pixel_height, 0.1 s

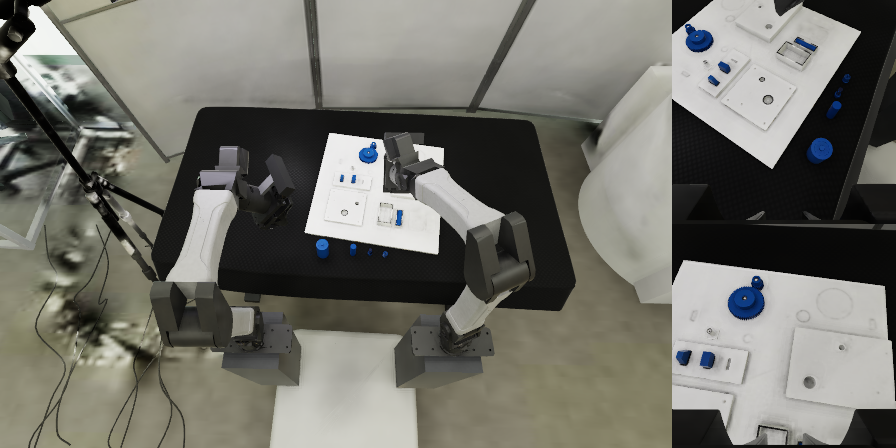R 155 838 559, 2 77 64, 100 -1 -3, 29. L -143 786 436, 61 75 26, 39 0 -92, 30. Camera 955, -1 88 47, 100 1 0

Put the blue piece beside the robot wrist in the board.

R418190155503474500501 L281218168500500500499
